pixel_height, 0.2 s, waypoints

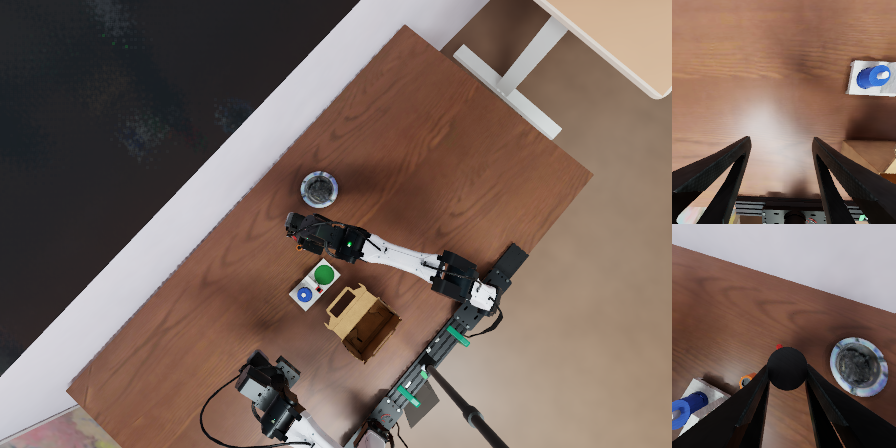R -111 1211 145, -61 76 22, 33 0 94, 36. L -170 1162 -236, -19 97 16, 67 1 74, 61. Camera 1345, -1 99 13, 100 1 0

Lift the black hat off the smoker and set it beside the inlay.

R302230153501500503489 L275372183500500500499
